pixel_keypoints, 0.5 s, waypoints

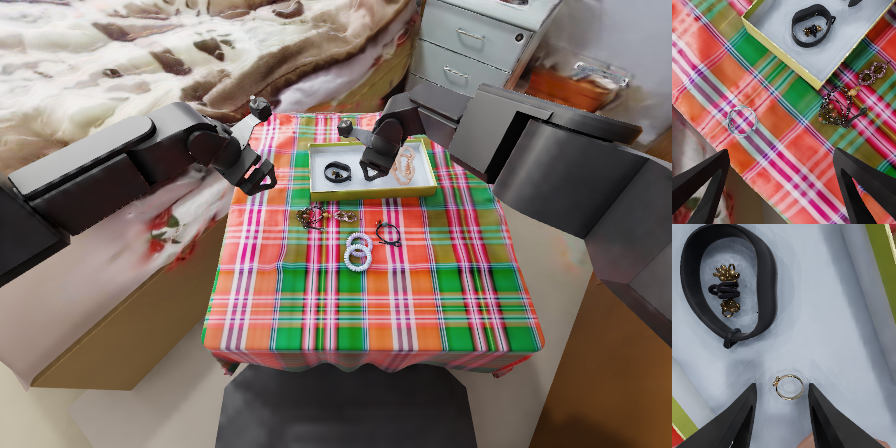R 85 -126 709, -18 44 88, 38 -79 47, 40. L -150 -102 574, 32 16 93, 71 62 -35, 82. Base. Camera 568, 0 -50 -86

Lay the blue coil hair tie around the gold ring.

R560344384532413412552384410 B500500501
